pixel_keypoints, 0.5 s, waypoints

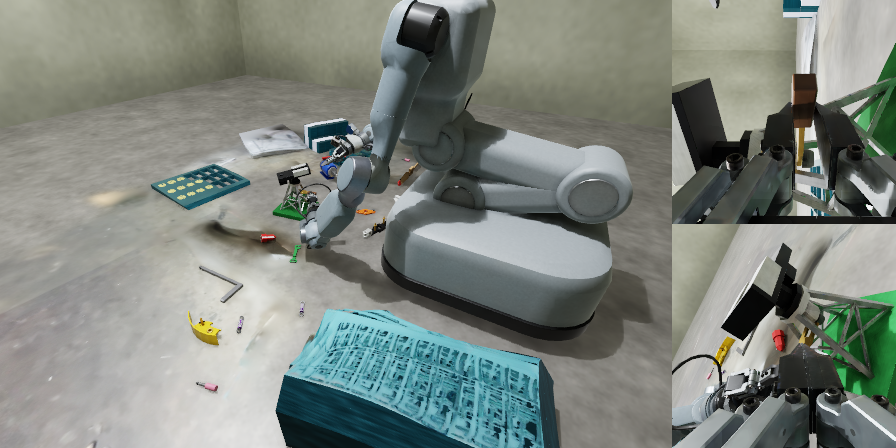R -57 -257 1495, -77 55 -33, -18 31 93, 0. L -104 -124 1434, -14 -55 83, 1 83 55, 13. Camera 770, 1 -84 -54

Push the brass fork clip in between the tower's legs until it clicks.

R508392500 L476476501473459498473452503
